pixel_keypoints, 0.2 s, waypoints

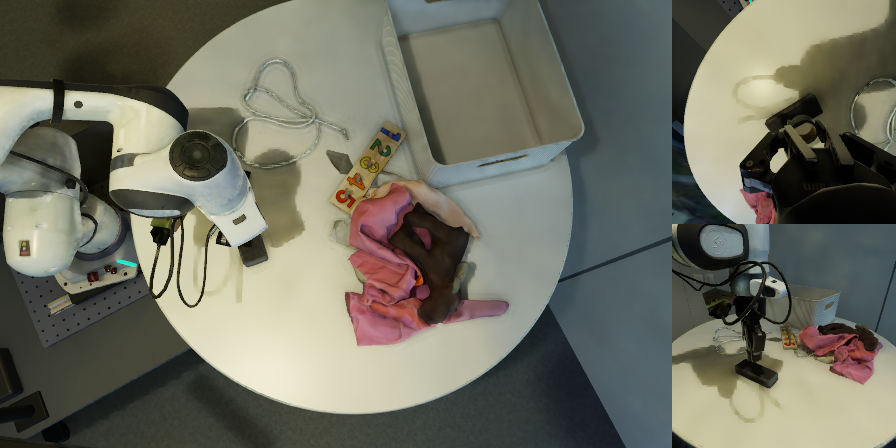R -178 -9 1015, -1 23 97, 22 -95 22, 45. Camera 1056, 0 -26 -97

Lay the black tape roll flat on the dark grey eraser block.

R394479509404514511407495503
